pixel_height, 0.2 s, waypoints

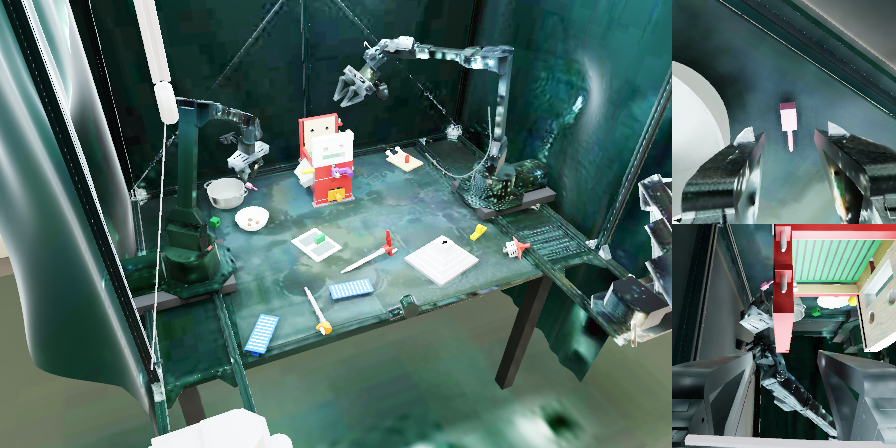R 17 652 1449, -65 71 -26, 37 -1 -93, 46. L -281 889 1377, -13 99 8, 55 1 84, 36. Camera 936, 0 62 78, 100 0 0

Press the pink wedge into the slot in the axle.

R341101283500499500499 L249178041500498500501
